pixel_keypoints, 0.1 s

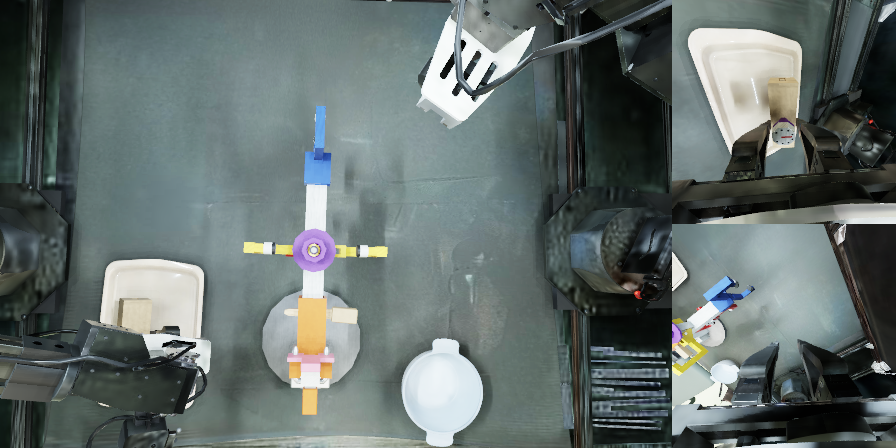R 107 -150 450, -19 0 98, 53 -84 11, 27. L -285 162 620, -57 4 82, -82 -8 -56, 37. Camera 699, 5 -7 -100

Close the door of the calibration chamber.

R669207500590314499615254501 L321692521292666532307665498
